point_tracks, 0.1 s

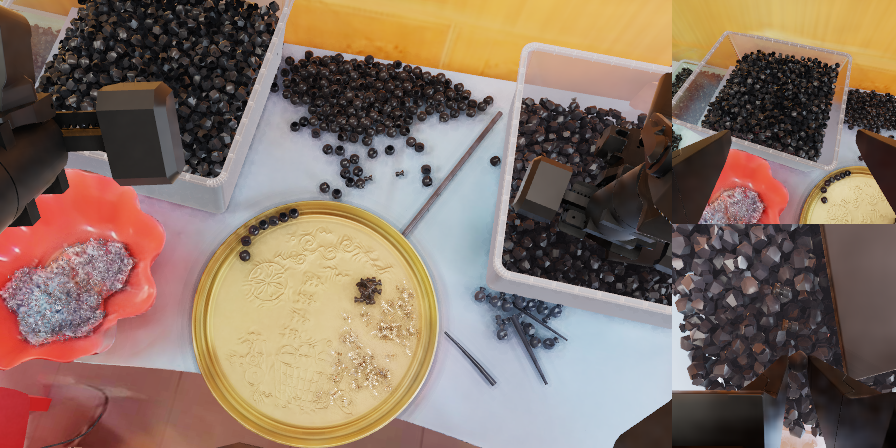R 288 6 615, 8 19 98, 91 39 -15, 11. L -197 -87 396, -4 -49 87, 100 -4 3, 86. Camera 657, 0 -34 -94
0: (632.4, 206.9, 0.497)
1: (571.3, 224.3, 0.617)
2: (597.5, 234.9, 0.612)
10: (-14.7, 171.9, 0.291)
11: (143.2, 105.2, 0.397)
12: (-0.5, 110.1, 0.394)

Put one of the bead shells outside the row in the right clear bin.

0: (631.4, 206.5, 0.497)
1: (565.5, 221.9, 0.618)
2: (601.9, 236.6, 0.612)
10: (-14.8, 172.3, 0.291)
11: (143.1, 105.5, 0.397)
12: (-0.6, 110.4, 0.394)
